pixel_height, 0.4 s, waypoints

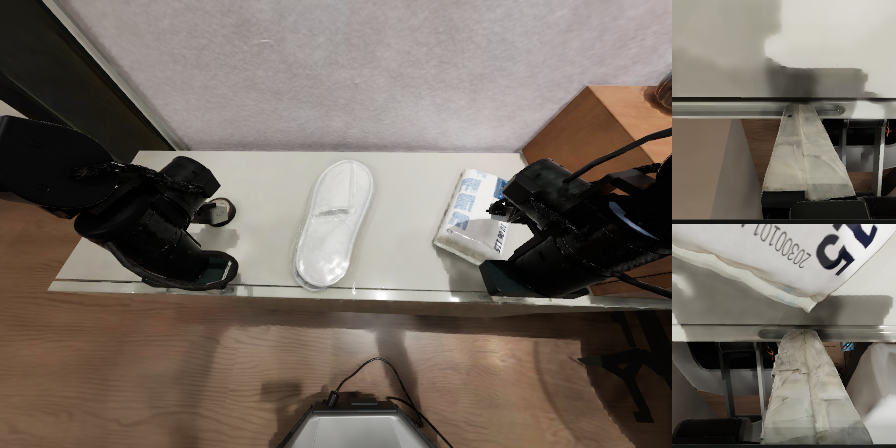R 257 351 43, -2 98 -19, 100 1 -4, 0. L -214 351 56, 0 98 -20, 100 0 -3, 0. Camera 359, -2 89 45, 100 3 0

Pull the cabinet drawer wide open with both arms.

R504320000496499499500 L212310000498501500500
